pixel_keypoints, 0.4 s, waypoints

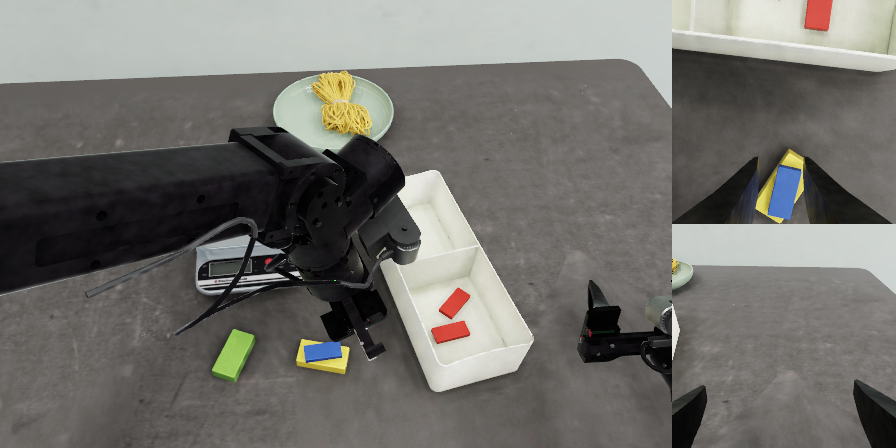R 318 69 600, -3 -55 84, 100 -6 0, 88. L 18 97 618, 23 54 81, 37 72 -59, 26. Camera 609, 0 -65 -76

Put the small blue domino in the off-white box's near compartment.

L424572516472684501469635501
